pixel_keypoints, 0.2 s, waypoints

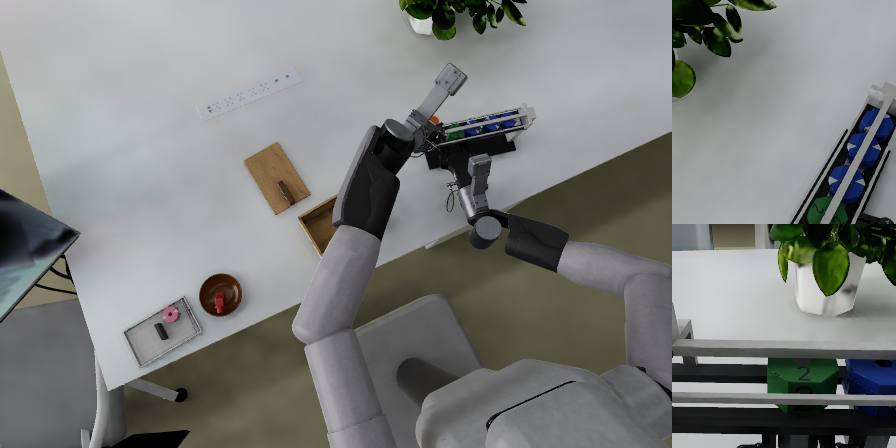R 295 -213 1110, -23 -90 36, 97 -22 5, 27. L 220 -229 976, 47 -36 81, 74 65 -15, 23. Camera 1120, 0 -22 -98

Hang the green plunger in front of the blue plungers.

R629437500602381501624373501 L579364501601355502591343499
